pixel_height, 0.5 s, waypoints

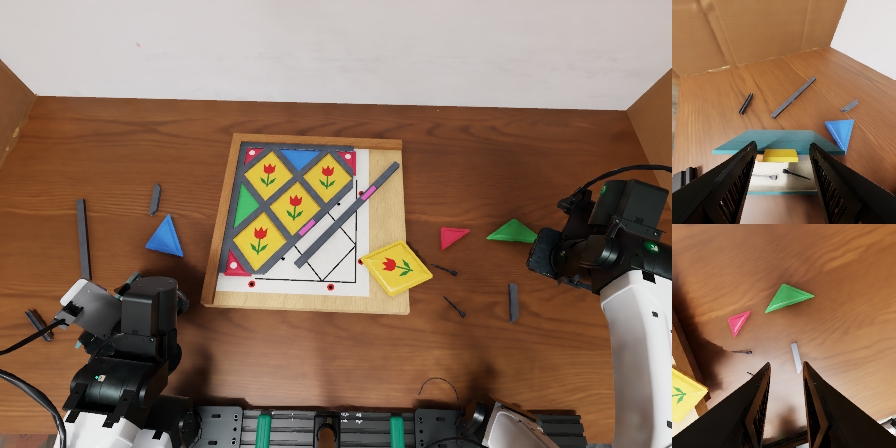R 364 579 217, 16 91 38, 92 0 -40, 32. L -364 609 138, -74 49 46, 51 -3 86, 52. Camera 751, 1 90 43, 100 -2 0

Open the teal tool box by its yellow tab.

R545258172500500500501 L107309141499498503499
